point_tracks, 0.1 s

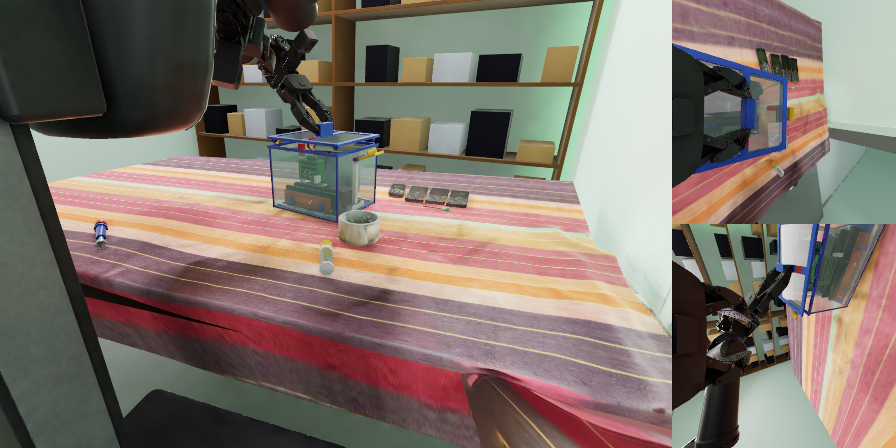R -196 -352 793, -15 5 99, -97 -19 -13, 58. L -30 -245 908, 57 81 -9, -57 31 -76, 56. Camera 321, 0 -93 -38
0: (243.8, 39.3, 0.674)
1: (267.1, 73.7, 0.798)
2: (232.5, 65.0, 0.788)
10: (298.6, 94.3, 0.919)
11: (315.5, 131.7, 0.879)
12: (332.8, 128.6, 0.937)

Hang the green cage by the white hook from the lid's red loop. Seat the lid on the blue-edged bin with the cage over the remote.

0: (243.9, 39.4, 0.674)
1: (258.1, 71.5, 0.796)
2: (241.8, 67.4, 0.791)
10: (298.3, 96.6, 0.920)
11: (320.1, 133.2, 0.896)
12: (328.0, 131.7, 0.922)
